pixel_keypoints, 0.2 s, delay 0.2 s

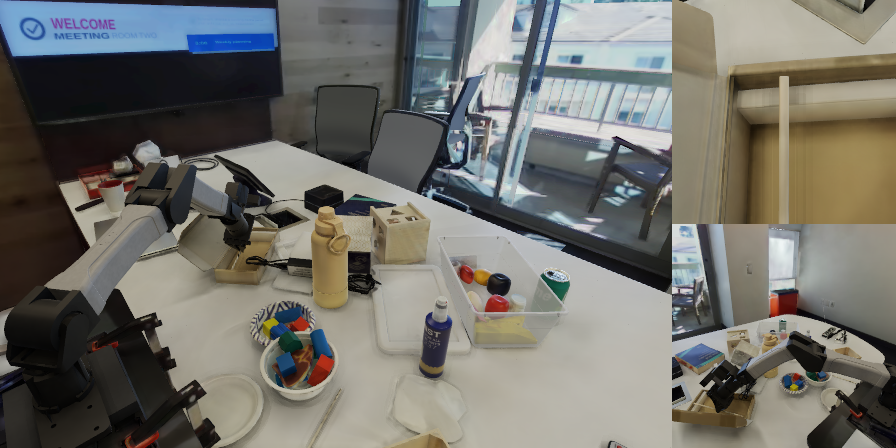R -295 81 1148, -2 33 95, 99 17 -3, 3. Camera 633, -1 -89 -46

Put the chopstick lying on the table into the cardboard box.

R397522500401538500412540500
